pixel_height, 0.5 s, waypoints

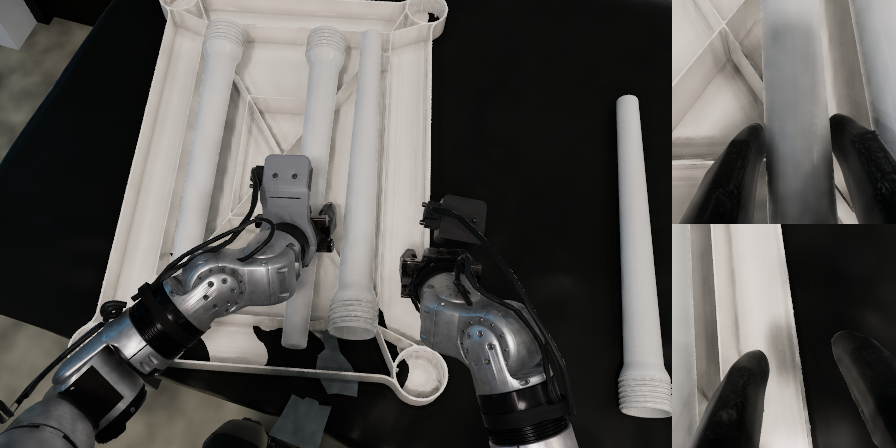R 108 645 253, 4 78 62, 100 0 -7, 37. L -32 661 319, 19 70 69, 98 -18 -9, 33. Camera 714, 0 91 42, 100 0 0

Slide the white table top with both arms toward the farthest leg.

R433259069500500500499 L310212055500499500509
